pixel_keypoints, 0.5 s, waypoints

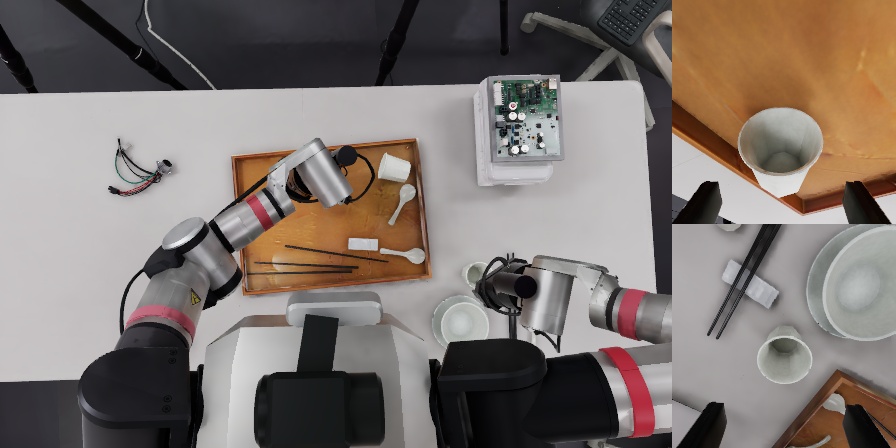R 343 122 946, 0 5 100, -83 56 -3, 79. L -84 -113 1030, -23 -7 97, -46 89 -4, 79. Camera 1106, 0 -5 -100

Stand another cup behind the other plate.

R679591500676564500637604500 L474431555452455545470403545
